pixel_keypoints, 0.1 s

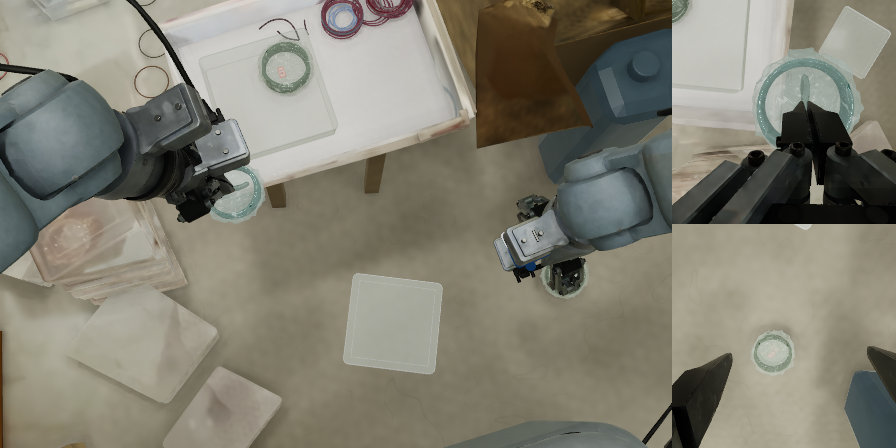R 272 41 1124, 0 22 98, -38 -90 20, 87. L -118 -39 906, 32 9 94, 40 89 -22, 3. Camera 1330, 0 -23 -97

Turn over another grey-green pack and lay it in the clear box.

R732528530723610526693500527 L336356507393404506390382504
